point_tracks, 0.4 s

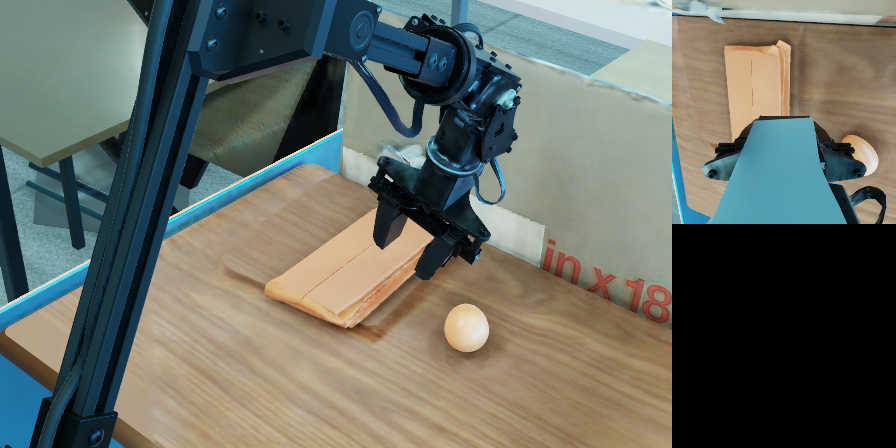R 55 17 829, -26 67 69, 76 59 -29, 29. Camera 519, 0 -83 -56
0: (464.4, 128.4, 0.746)
1: (384.5, 226.9, 0.836)
2: (435.4, 265.7, 0.822)

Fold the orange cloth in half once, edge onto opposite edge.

0: (467.1, 48.9, 0.713)
1: (382.0, 160.4, 0.802)
2: (436.2, 200.3, 0.789)
